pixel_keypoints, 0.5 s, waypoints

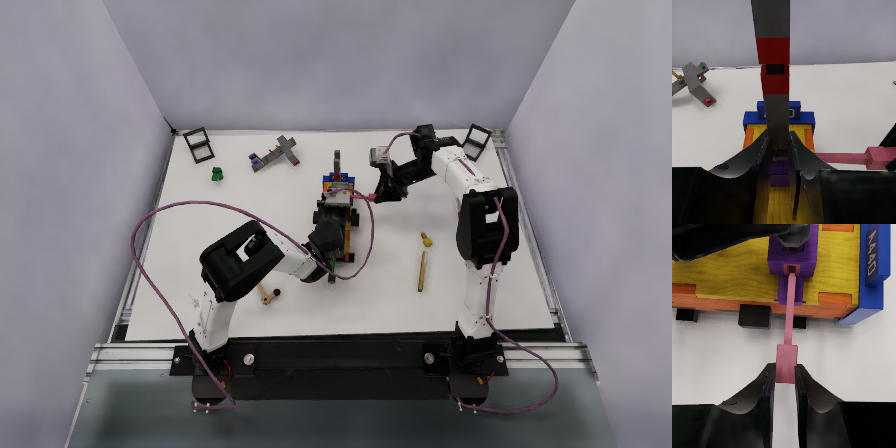R 113 -78 1032, -82 30 49, -2 -86 51, 16. L 4 -89 995, 6 -91 41, 100 4 -5, 14. Camera 961, -1 -51 -86

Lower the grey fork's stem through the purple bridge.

R581437505541465507540456500 L499514505505453510498453508
